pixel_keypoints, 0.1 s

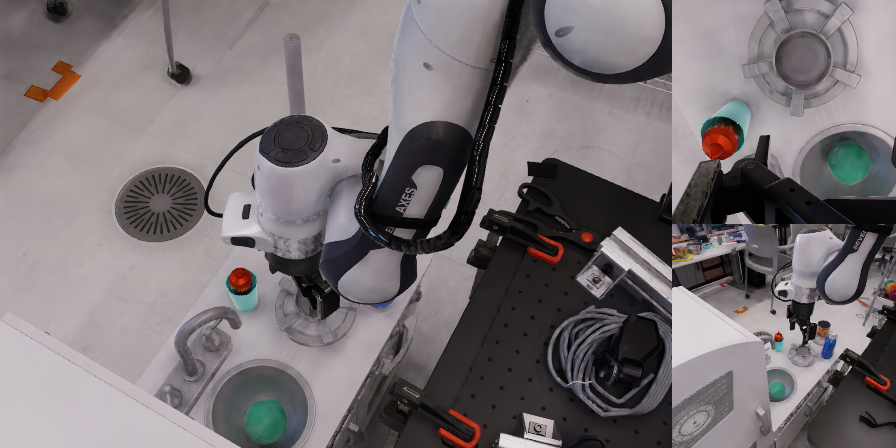R -56 95 1017, -4 52 85, 65 66 -38, 85. Camera 1059, 0 -53 -85

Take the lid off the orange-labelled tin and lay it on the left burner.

R468538477446563481497644476
